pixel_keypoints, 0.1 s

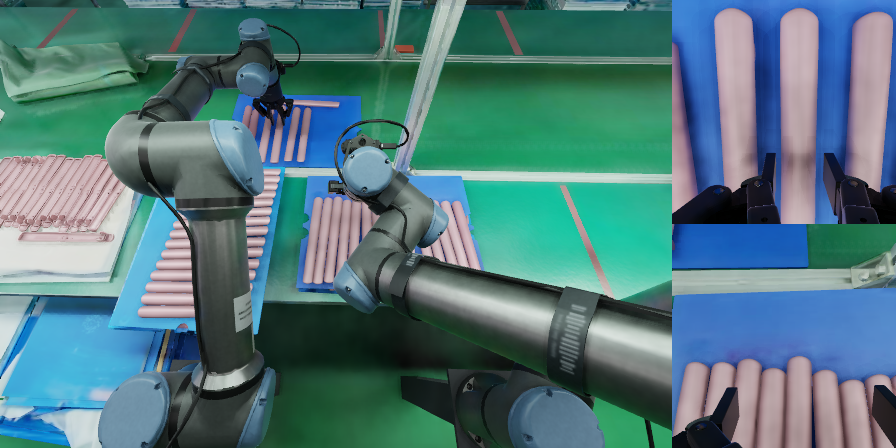R 57 -88 729, 3 -2 100, 100 2 -3, 87. L -208 -369 981, 1 41 91, 100 2 -2, 34. Camera 733, -1 -46 -89

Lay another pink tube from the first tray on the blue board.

R524443500500450500543452500 L430283425452331433424330434
